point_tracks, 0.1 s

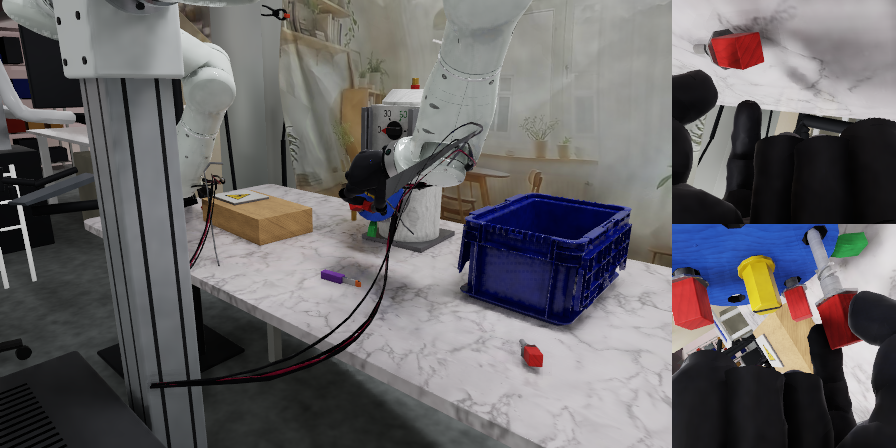R 64 -37 968, 3 77 63, 70 43 -57, 15, tips -10 -144 194, -1 -159 184, -30 -138 94, -13 -136 83, 2 -128 80. L -394 -82 1404, 52 52 67, -69 -20 69, 22, tips -31 152 184, -20 170 179, -29 139 86, -18 136 76, 1 130 70. Camera 371, 0 -96 -29
0: (367.4, 155.9, 0.892)
1: (360.8, 202.8, 0.977)
2: (373.1, 209.6, 0.958)
3: (-0.010, -0.144, 0.194)
4: (-0.001, -0.159, 0.184)
5: (-0.030, -0.138, 0.094)
6: (-0.013, -0.136, 0.083)
7: (0.002, -0.128, 0.080)
10: (174.8, 172.8, 1.323)
11: (201.5, 195.5, 1.419)
12: (208.5, 197.8, 1.390)
13: (-0.031, 0.152, 0.184)
14: (-0.020, 0.170, 0.179)
15: (-0.029, 0.139, 0.086)
16: (-0.018, 0.136, 0.076)
17: (0.001, 0.130, 0.070)

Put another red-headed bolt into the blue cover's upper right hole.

0: (369.0, 157.1, 0.897)
1: (364.8, 205.0, 0.979)
2: (371.9, 209.0, 0.967)
3: (-0.010, -0.145, 0.194)
10: (174.8, 172.8, 1.323)
11: (201.3, 195.4, 1.420)
12: (208.7, 197.8, 1.388)
